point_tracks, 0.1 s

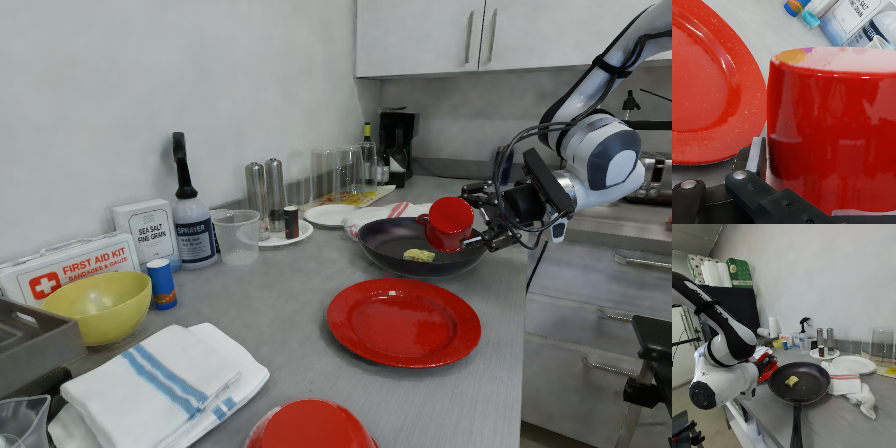R 234 2 680, -95 29 9, -21 -85 49, 82. Camera 363, -1 -95 -32
0: (512.5, 207.6, 0.669)
1: (462.8, 247.6, 0.655)
2: (443.4, 204.2, 0.705)

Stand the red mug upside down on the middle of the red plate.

0: (508.1, 212.6, 0.640)
1: (453.6, 244.9, 0.626)
2: (439.9, 219.1, 0.665)
